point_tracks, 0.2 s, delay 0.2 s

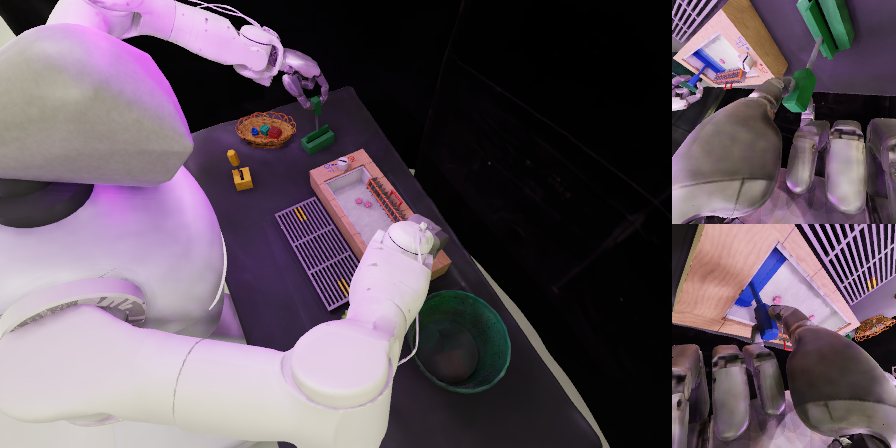R 160 49 888, -7 38 92, -88 41 -24, 19, tips -46 -81 197, -43 -108 196, -26 -77 97, -6 -79 92, 12 -86 83. L -56 -331 1070, 26 71 65, 71 -60 38, 17, tips -44 83 193, -43 113 194, -27 81 94, -5 83 90, 13 89 80. Camera 891, 0 -53 -85
0: (419.5, 225.2, 0.778)
1: (412.5, 241.4, 0.893)
2: (398.3, 248.6, 0.883)
3: (-0.046, -0.081, 0.197)
4: (-0.043, -0.108, 0.196)
5: (-0.026, -0.077, 0.097)
6: (-0.006, -0.079, 0.092)
7: (0.012, -0.086, 0.083)
10: (302.3, 62.7, 0.992)
11: (320.8, 102.0, 1.077)
12: (311.0, 108.5, 1.063)
13: (-0.044, 0.083, 0.193)
14: (-0.043, 0.113, 0.194)
15: (-0.027, 0.081, 0.094)
16: (-0.005, 0.083, 0.090)
17: (0.013, 0.089, 0.080)

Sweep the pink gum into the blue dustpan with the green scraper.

0: (419.5, 224.7, 0.778)
1: (415.4, 239.4, 0.895)
2: (395.0, 249.8, 0.882)
3: (-0.050, -0.074, 0.199)
4: (-0.046, -0.115, 0.198)
10: (301.9, 57.5, 0.979)
11: (318.4, 99.2, 1.061)
12: (313.1, 102.7, 1.053)
14: (-0.043, 0.112, 0.194)
